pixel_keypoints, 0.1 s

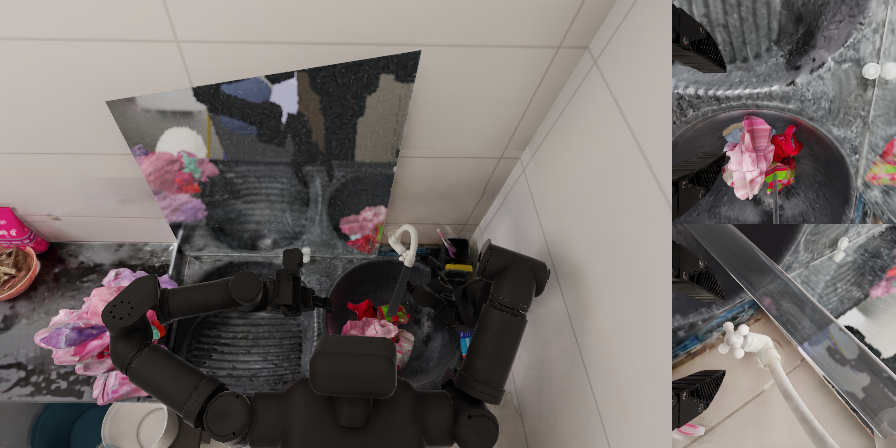R 245 134 1303, -36 -52 77, 55 -79 -27, 73. L -63 254 1219, 27 38 88, 96 -14 -24, 83. Camera 1264, 2 -53 -85

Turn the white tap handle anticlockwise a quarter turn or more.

R598597500569579500586544499 L465615500494625501463630499
